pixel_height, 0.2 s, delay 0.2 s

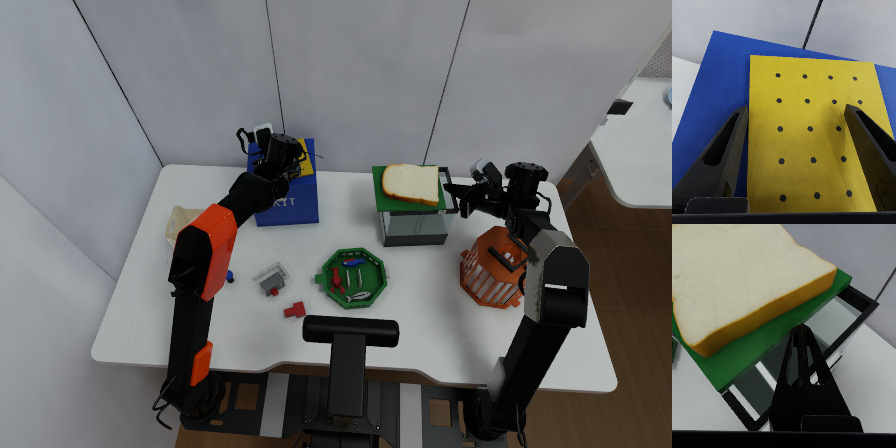R 273 756 605, -69 35 63, 67 0 74, 0. L -143 741 688, -10 49 86, 97 -16 20, 70. Camera 933, 0 84 55, 100 0 0

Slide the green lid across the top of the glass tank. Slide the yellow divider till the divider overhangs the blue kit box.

R440188175499499500500 L288154188499513500501
